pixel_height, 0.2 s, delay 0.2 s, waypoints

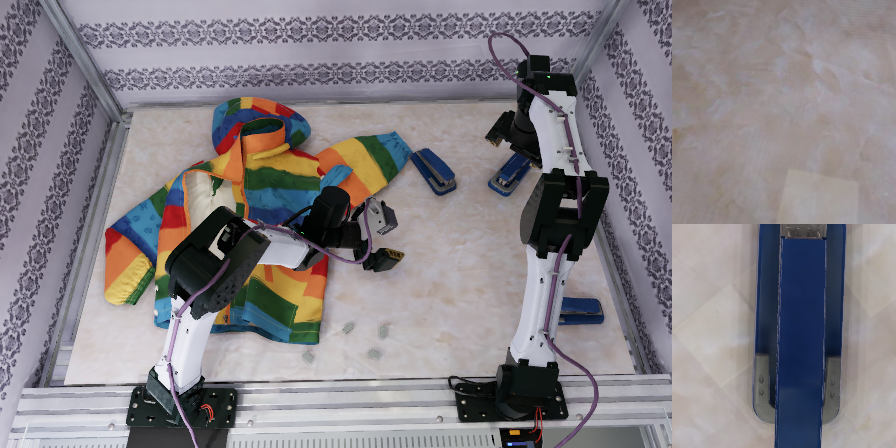R 383 846 658, 14 97 19, 78 1 -63, 79. L 110 900 478, 91 39 16, 18 -1 -98, 84. Camera 953, -1 87 49, 100 1 0

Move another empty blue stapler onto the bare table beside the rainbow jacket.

R518152101500500497501 L394237054499500500501
